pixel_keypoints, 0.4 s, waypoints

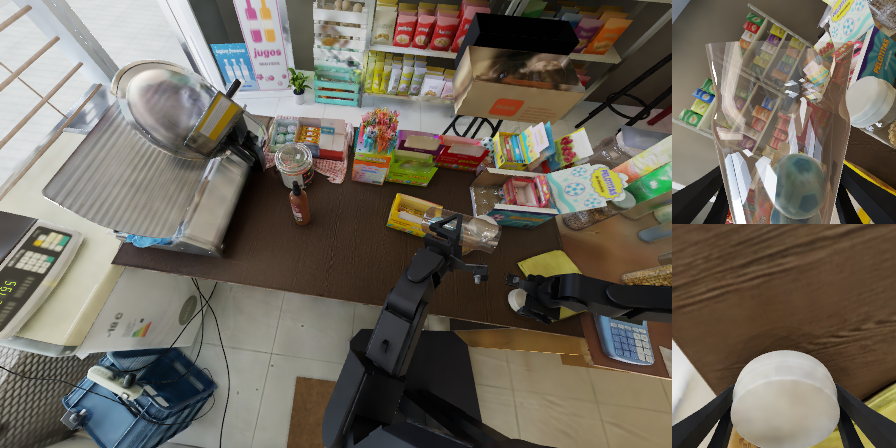R 554 229 704, -1 43 90, 47 -80 39, 72. L 294 10 573, 66 -68 31, 37 66 66, 71. Camera 755, 2 -43 -90

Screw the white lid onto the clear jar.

R769597249698600314702570284 L594561500622516478620496525
